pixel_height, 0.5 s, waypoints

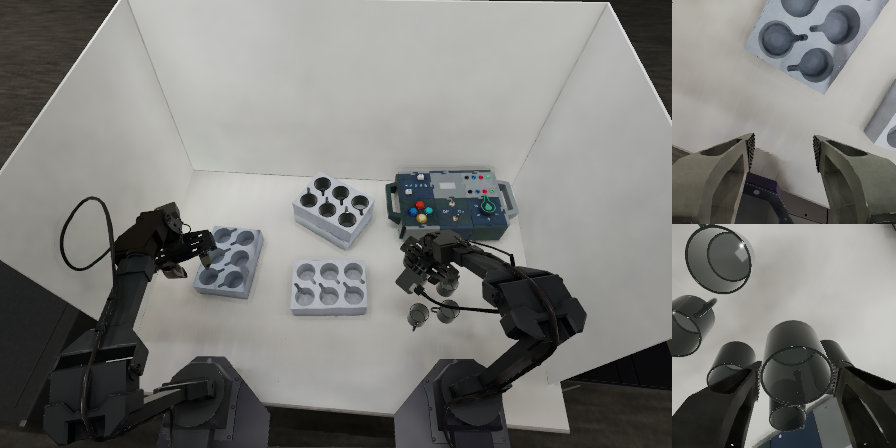R 212 916 413, -2 100 8, -73 -7 68, 49. L -349 788 366, 1 100 1, 92 -1 39, 46. Camera 1030, -2 85 53, 100 2 0

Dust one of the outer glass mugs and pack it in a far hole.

R413218195593548545487 L195270242500500500501
